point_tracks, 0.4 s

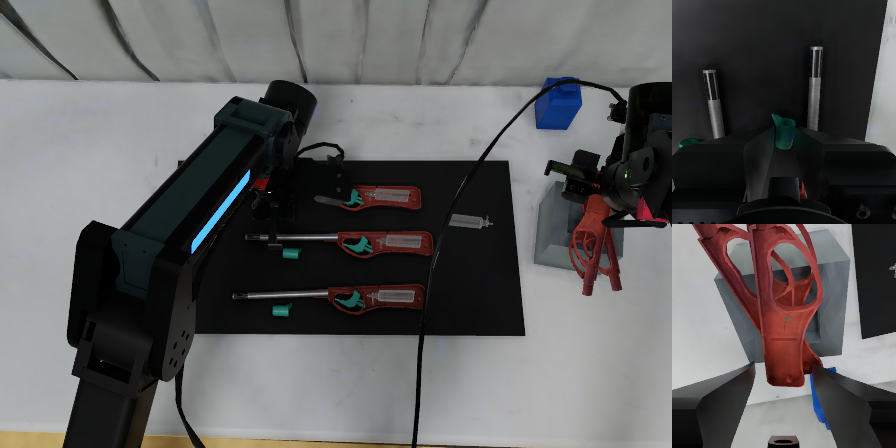R 334 -37 797, 14 4 99, -94 -31 15, 46. L -79 -31 911, 2 27 96, 3 -96 27, 16. Camera 853, -2 -37 -93
0: (635.5, 184.7, 0.678)
1: (631.5, 202.6, 0.792)
2: (578.2, 186.6, 0.802)
10: (270.8, 172.6, 0.796)
11: (281.2, 190.1, 0.916)
12: (279.9, 214.0, 0.906)

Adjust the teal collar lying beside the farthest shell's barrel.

0: (634.6, 186.0, 0.684)
1: (630.0, 203.5, 0.798)
2: (576.5, 187.7, 0.808)
10: (270.8, 172.5, 0.795)
11: (280.8, 195.1, 0.914)
12: (280.1, 208.5, 0.908)
